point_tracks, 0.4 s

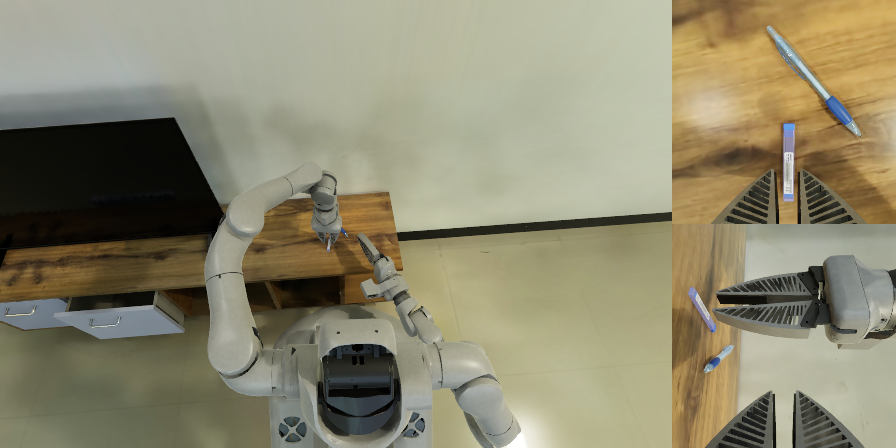R 89 51 1325, -47 -75 46, -1 -52 -85, 15. L -28 60 1399, 2 50 86, 99 9 -8, 17. Camera 1264, -2 -52 -86
0: (379.7, 266.1, 1.270)
1: (361.4, 241.0, 1.340)
2: (361.8, 236.1, 1.310)
10: (327.1, 223.9, 1.296)
11: (333.5, 240.8, 1.398)
12: (323.4, 239.9, 1.401)

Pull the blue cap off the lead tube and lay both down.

0: (379.7, 266.2, 1.270)
1: (361.4, 241.0, 1.341)
2: (361.9, 236.0, 1.310)
10: (328.2, 223.1, 1.310)
11: (334.3, 240.1, 1.411)
12: (324.3, 239.0, 1.414)
